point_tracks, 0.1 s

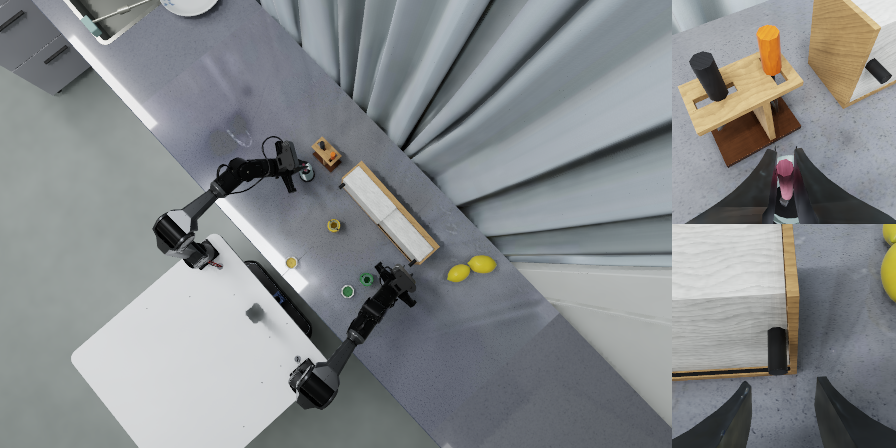R 227 158 1188, 57 -45 69, 66 75 -7, 31. L -107 -193 1198, 74 -15 65, 27 96 -9, 8. Camera 1299, 0 -10 -100
0: (388.1, 293.5, 1.105)
1: (400.3, 266.4, 1.189)
2: (410.8, 278.2, 1.186)
10: (272.4, 167.5, 1.120)
11: (304.6, 169.6, 1.197)
12: (302.4, 161.6, 1.199)

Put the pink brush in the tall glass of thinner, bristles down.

0: (388.0, 293.5, 1.105)
1: (400.3, 266.5, 1.189)
2: (410.7, 278.1, 1.186)
10: (274.3, 168.6, 1.135)
11: (305.4, 170.6, 1.214)
12: (303.8, 164.4, 1.216)
